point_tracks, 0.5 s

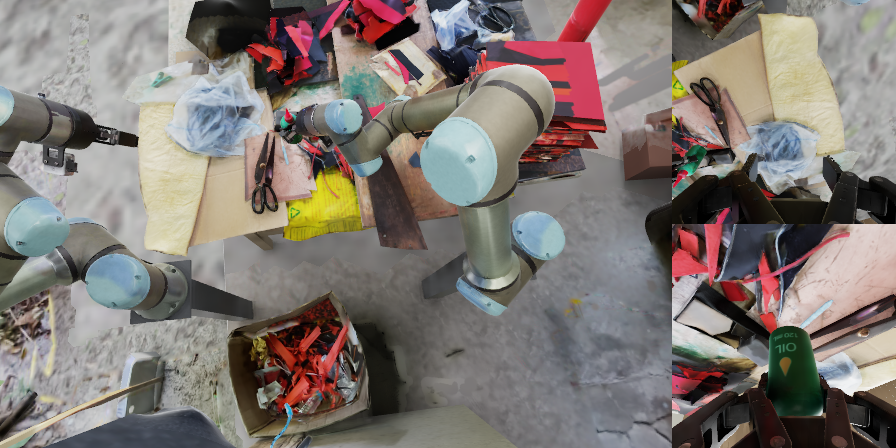R -135 -288 1086, -52 -16 84, -64 73 -25, 51. L -478 -188 822, 9 -8 99, -98 -19 7, 71. Camera 1043, -1 -28 -96
0: (308.5, 122.1, 0.985)
1: (297.8, 117.0, 1.095)
2: (281.5, 133.0, 1.077)
10: (76.6, 129.3, 0.702)
11: (99.8, 134.8, 0.825)
12: (138.6, 142.2, 0.818)

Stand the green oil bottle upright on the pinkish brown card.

0: (304.5, 161.2, 0.978)
1: (288.0, 158.2, 1.082)
2: (281.2, 165.6, 1.073)
10: (76.6, 129.3, 0.702)
11: (99.7, 134.8, 0.825)
12: (138.7, 142.2, 0.818)
